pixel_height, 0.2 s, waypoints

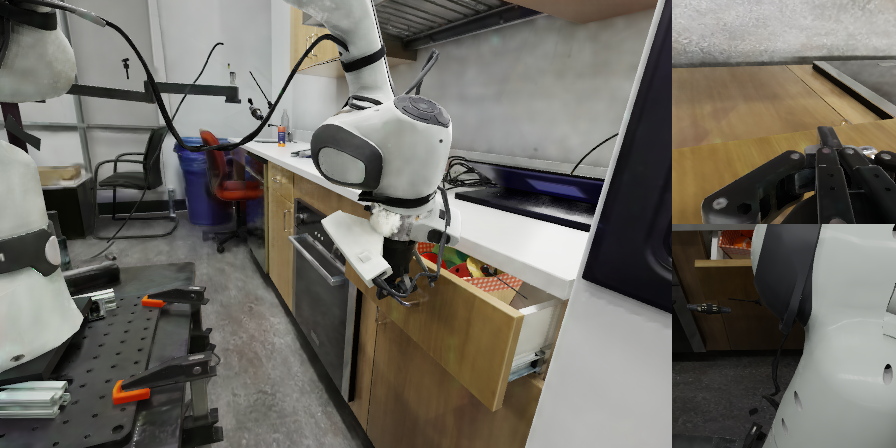R 101 294 542, 0 92 40, -48 -35 80, 1. Camera 387, 1 29 96, 100 -5 0

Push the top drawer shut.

R414292078509502488499
